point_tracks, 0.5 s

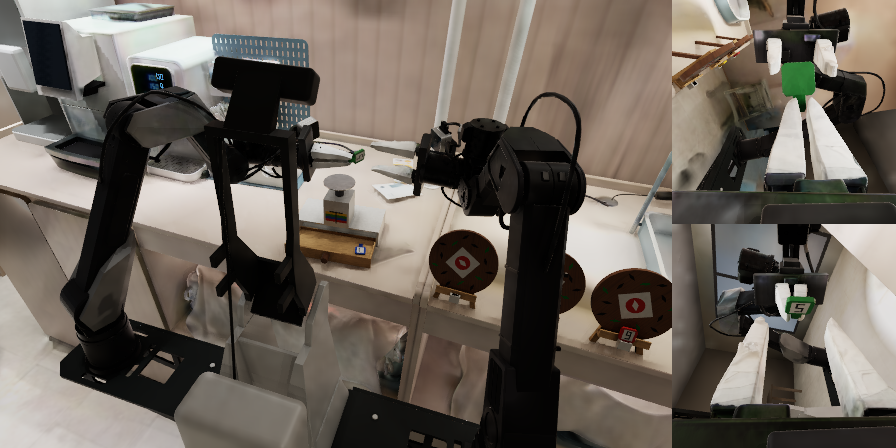R 79 -126 781, -94 -21 25, 6 65 76, 43. L 16 -124 789, 97 14 -19, -5 -66 -75, 9. Camera 652, 0 -81 -59
0: (440.6, 168.8, 0.751)
1: (377.6, 144.6, 0.758)
2: (376.9, 170.2, 0.805)
10: (285.4, 152.9, 0.812)
11: (344.2, 153.6, 0.778)
12: (344.7, 165.5, 0.800)

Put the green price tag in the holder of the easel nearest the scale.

0: (430.7, 168.1, 0.760)
1: (369.2, 142.4, 0.765)
2: (367.9, 168.7, 0.812)
10: (285.4, 152.2, 0.811)
11: (344.3, 153.8, 0.779)
12: (344.7, 163.8, 0.797)
